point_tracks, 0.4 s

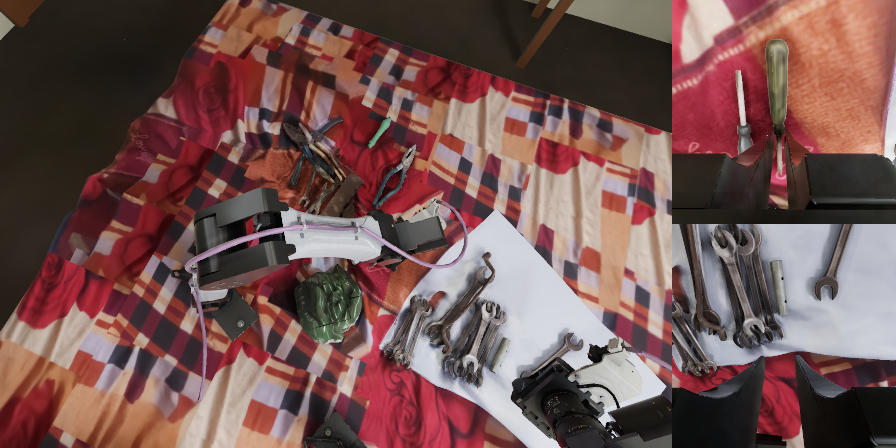R 331 285 540, 30 -6 95, 74 64 -19, 28. L 131 69 755, 32 4 95, 58 78 -23, 10. Camera 756, 0 -30 -95
0: (552.2, 438.0, 0.426)
1: (515.2, 378.2, 0.544)
2: (539.1, 398.8, 0.535)
10: (380.7, 255.1, 0.641)
11: (393.8, 257.4, 0.751)
12: (386.2, 247.6, 0.758)

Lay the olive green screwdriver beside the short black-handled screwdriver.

0: (552.2, 438.0, 0.426)
1: (515.1, 378.0, 0.544)
2: (539.0, 398.8, 0.535)
10: (381.3, 256.1, 0.638)
11: (395.8, 260.1, 0.747)
12: (385.4, 246.6, 0.756)
